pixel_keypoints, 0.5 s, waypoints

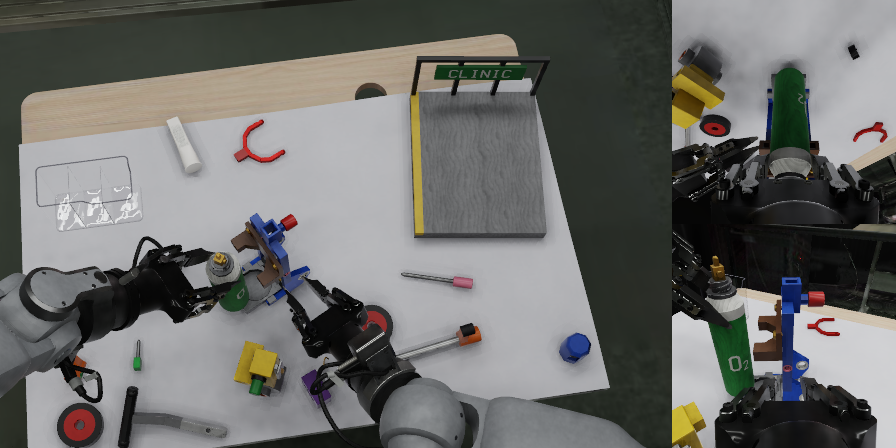R -53 83 1232, -51 -48 71, 81 -56 21, 26. L -144 59 1180, 57 -15 81, -59 -76 28, 44. Camera 1270, 0 -35 -94

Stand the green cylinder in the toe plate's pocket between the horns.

R495653519439592518463567518 L321596500384559495393577505
